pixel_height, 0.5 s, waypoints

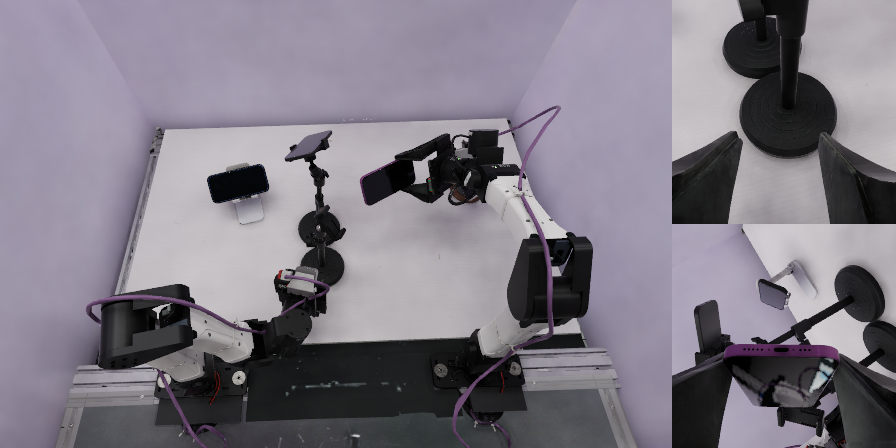R 154 749 595, -66 52 54, 23 83 -51, 72. L -67 877 383, 22 15 96, 97 -1 -23, 56. Camera 963, -1 85 52, 100 1 0

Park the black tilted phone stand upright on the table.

R405172214500500500459 L321253072500506502501
